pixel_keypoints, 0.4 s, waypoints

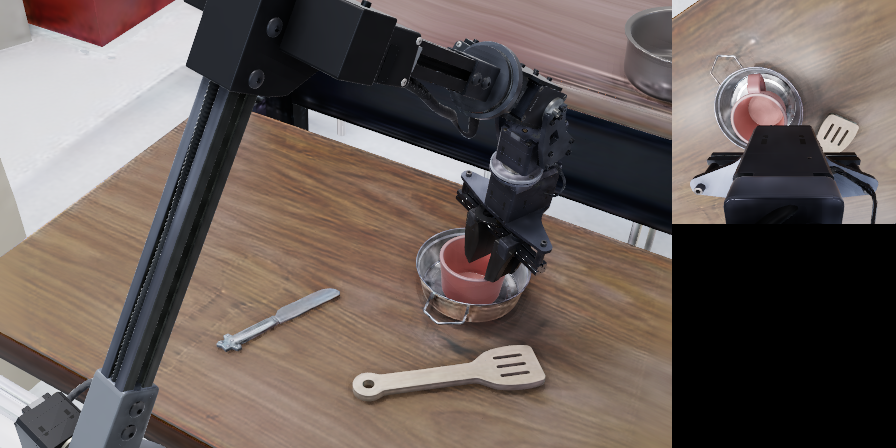R 128 27 774, -6 72 69, 54 61 -59, 21. Camera 589, 0 -76 -64

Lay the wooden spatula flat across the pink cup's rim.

R622453446594595458618671433
